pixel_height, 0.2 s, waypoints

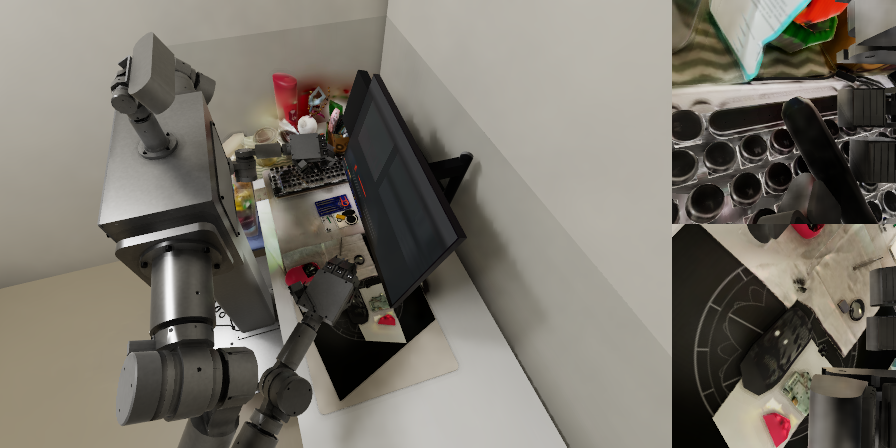R -18 833 363, -1 96 28, -86 14 -50, 61, tips -61 -57 143, -75 -127 142, -51 -144 139, -6 -90 63. L -68 916 915, 3 99 16, 83 -11 55, 17, tips -57 93 117, -58 118 115, -30 131 118, -11 105 32. Camera 973, 0 82 57, 100 0 0

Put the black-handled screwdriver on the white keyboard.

R330289139500500500501t500500500i500500500r500500501 L319166054500500500499t500499501i500500500m500500500r500500500
